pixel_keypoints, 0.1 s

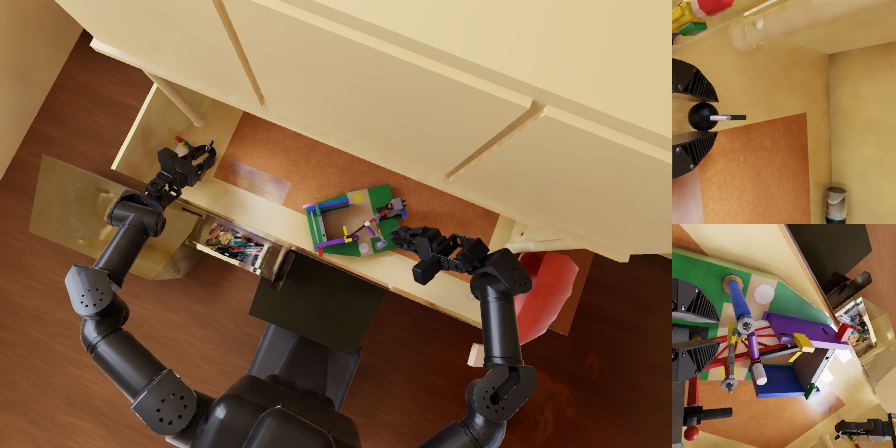R 178 35 984, -64 -18 75, -29 -84 -45, 17. L -426 -242 1113, 42 -67 61, 87 49 -6, 27. Camera 1126, 0 -12 -99

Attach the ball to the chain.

R593531500561527502558508498 L348422487375393488370389487
